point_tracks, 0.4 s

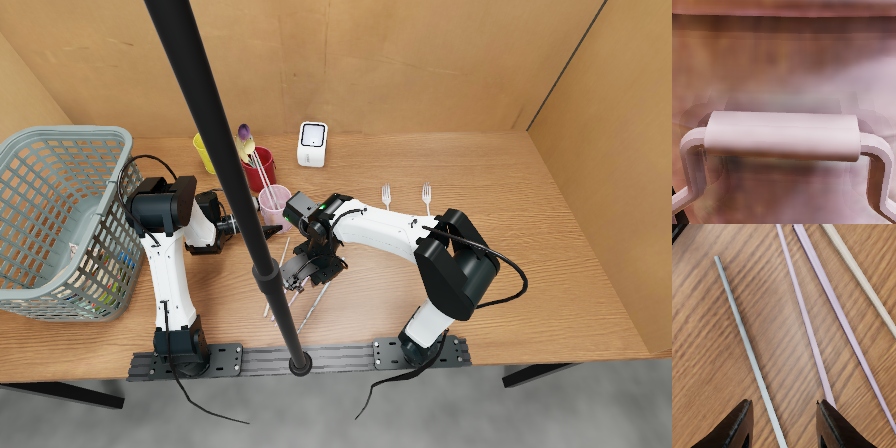R -59 129 811, -26 63 73, -68 -65 33, 30. L -178 -24 992, 92 -22 33, 37 77 -52, 88. Camera 852, 1 -55 -84
0: (322.6, 249.3, 0.723)
1: (317.9, 286.5, 0.803)
2: (304.0, 271.5, 0.819)
10: (231.5, 225.0, 0.953)
11: (279.4, 230.4, 0.963)
12: (269.0, 201.9, 1.020)

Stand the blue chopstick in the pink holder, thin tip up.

0: (318.4, 252.7, 0.714)
1: (321.1, 289.3, 0.796)
2: (303.8, 277.4, 0.810)
10: (231.5, 225.0, 0.953)
11: (279.1, 229.7, 0.965)
12: (269.3, 202.7, 1.019)
